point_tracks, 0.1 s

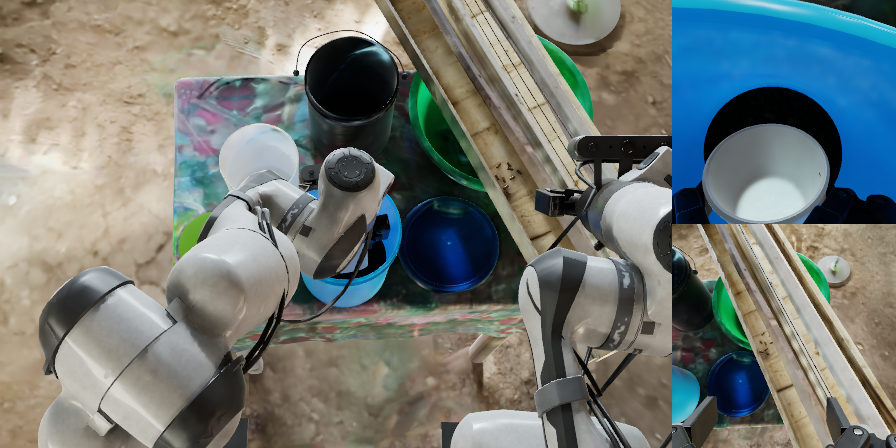R 338 -39 1156, -1 -16 99, 100 1 1, 88. L 16 40 1439, -1 32 95, 98 -18 7, 77. Camera 1471, 0 -33 -94
0: (608.7, 208.2, 1.037)
1: (541.2, 195.4, 1.155)
2: (619.4, 195.8, 1.156)
10: (346.2, 224.9, 1.325)
11: (372.7, 242.0, 1.442)
12: (317.2, 252.2, 1.436)

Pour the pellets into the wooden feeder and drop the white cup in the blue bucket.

10: (345.0, 225.5, 1.326)
11: (360.4, 244.7, 1.441)
12: (327.9, 250.8, 1.437)
